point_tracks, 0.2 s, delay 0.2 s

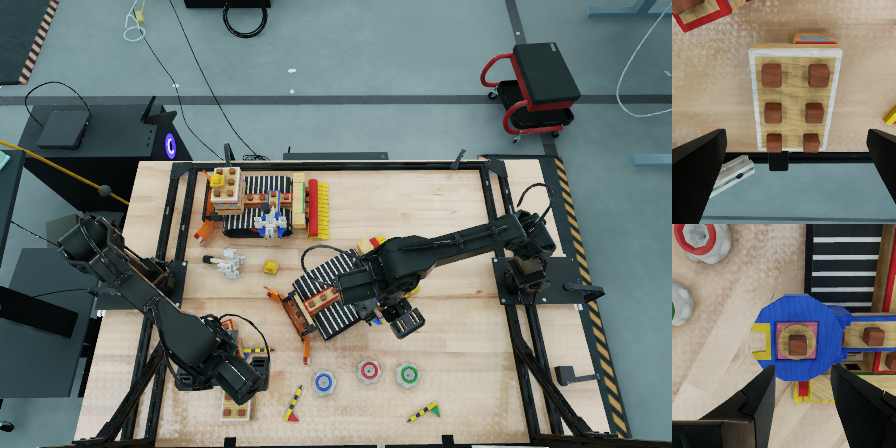R 103 166 858, -1 43 90, -51 -78 37, 30. L -222 342 840, -1 65 76, 100 1 1, 79. Camera 1016, 0 -43 -90
0: (391.3, 285.1, 0.749)
1: (390.4, 311.4, 0.848)
2: (377.6, 291.6, 0.867)
10: (218.8, 364.7, 0.749)
11: (254.2, 386.6, 0.841)
12: (207.2, 386.4, 0.840)

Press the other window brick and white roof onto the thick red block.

0: (391.4, 285.0, 0.749)
1: (390.5, 311.5, 0.848)
2: (377.5, 291.5, 0.867)
10: (224.1, 373.0, 0.781)
11: (258.1, 393.2, 0.873)
12: (212.4, 393.5, 0.872)
